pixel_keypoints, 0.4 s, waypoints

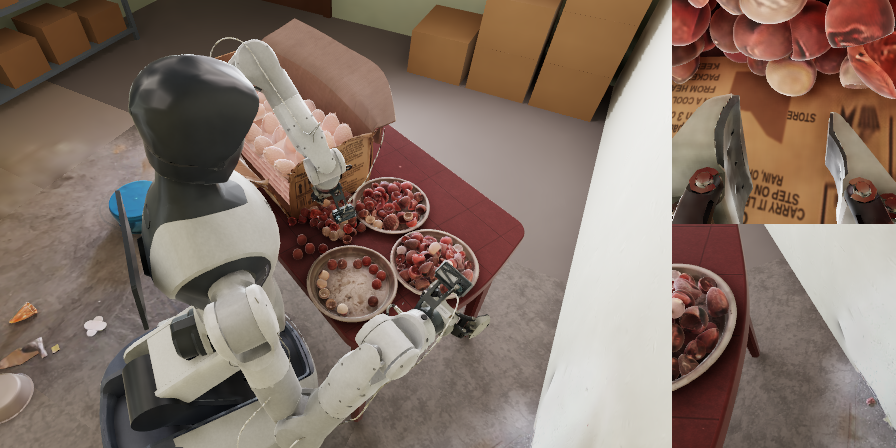R 279 164 970, 76 -26 59, 60 61 -51, 126. L -28 -79 1451, 1 33 94, -90 41 -13, 36. Camera 1123, 0 -66 -75

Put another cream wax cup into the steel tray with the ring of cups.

L489447542482474538499462539
